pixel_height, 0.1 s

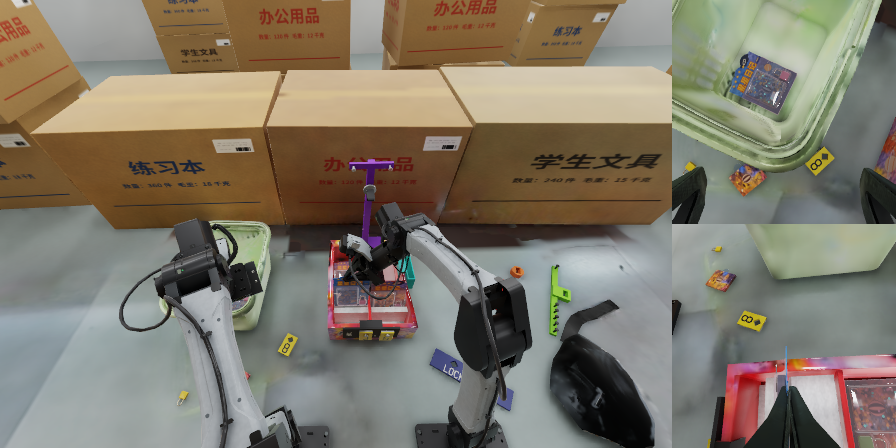R 18 636 401, -76 64 -12, -1 18 98, 2. L -246 549 316, -18 89 41, 92 0 39, 94. Camera 822, -2 73 68, 100 2 0

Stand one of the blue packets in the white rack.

R348278183499501500498 L230291273500500500501
